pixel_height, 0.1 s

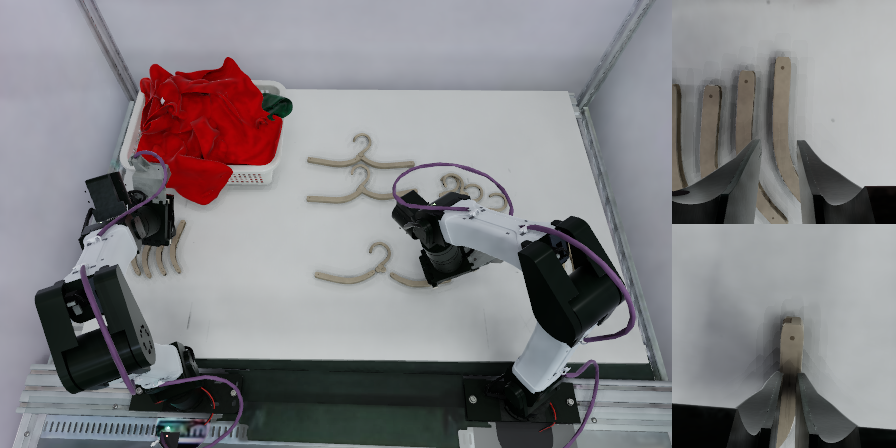R 199 929 383, 35 93 5, 21 -2 -98, 11. L -364 885 483, 11 74 66, 99 0 -15, 25. Camera 947, -1 87 48, 100 1 0

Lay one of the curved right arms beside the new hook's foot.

R435277021502500501489 L167228062500500500499
